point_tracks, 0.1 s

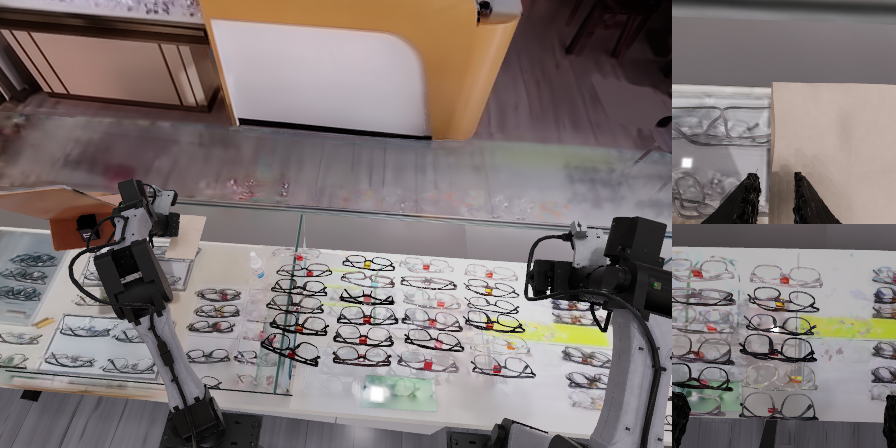R 417 105 756, 2 8 100, 100 7 -3, 94. L -471 8 1157, 3 9 100, 100 5 -3, 19. Camera 999, 1 -55 -83
0: (597.3, 284.1, 0.636)
1: (526.7, 277.6, 0.757)
2: (588.0, 282.0, 0.754)
10: (152.7, 223.0, 1.037)
11: (179.4, 227.1, 1.156)
12: (165.9, 226.5, 1.158)

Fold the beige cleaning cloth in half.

0: (597.4, 284.1, 0.636)
1: (526.7, 277.6, 0.757)
2: (587.9, 282.0, 0.754)
10: (151.3, 221.7, 1.029)
11: (185.9, 226.0, 1.147)
12: (157.5, 224.6, 1.149)
